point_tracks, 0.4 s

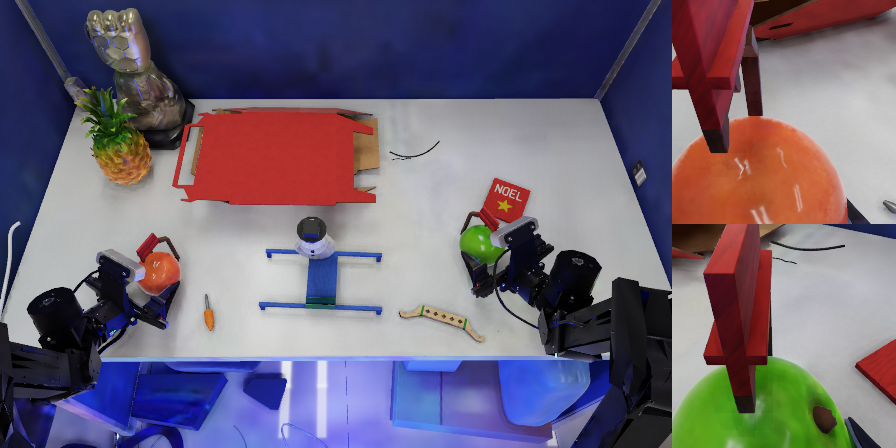R 266 41 913, -47 -51 72, 86 -44 26, 76. L -313 92 886, 47 -52 72, 87 42 -27, 71. Camera 846, 0 -52 -85
0: (533.8, 286.7, 0.826)
1: (462.4, 259.1, 0.900)
2: (504.4, 235.1, 0.925)
10: (102.3, 321.2, 0.799)
11: (177.5, 288.0, 0.873)
12: (137.4, 265.1, 0.898)

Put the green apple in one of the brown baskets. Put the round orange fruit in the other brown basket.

0: (532.3, 287.5, 0.829)
1: (458.0, 261.4, 0.900)
2: (505.2, 234.4, 0.929)
10: (102.6, 321.1, 0.803)
11: (180.9, 289.5, 0.876)
12: (132.2, 262.8, 0.903)
